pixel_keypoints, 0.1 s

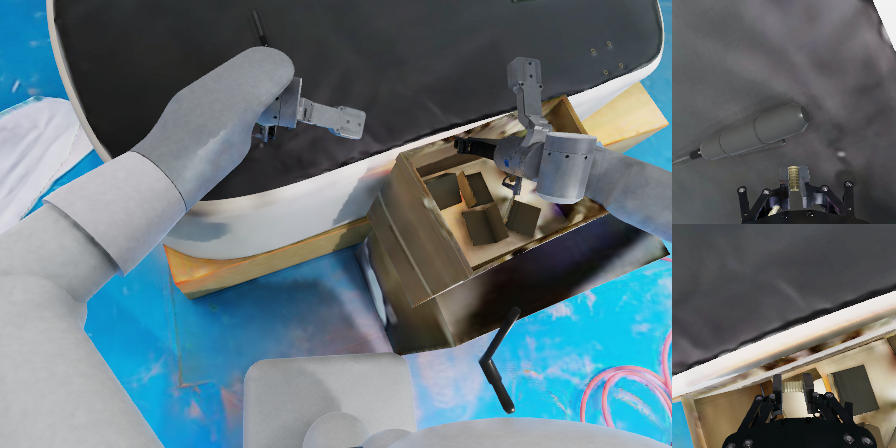R 246 -155 784, -22 -32 92, 97 -3 22, 19. L -114 -198 742, -11 -19 98, -15 97 17, 10. Camera 1486, 17 -34 -92

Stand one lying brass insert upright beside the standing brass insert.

R657382491612370492621367487 L429321499425340495429323499
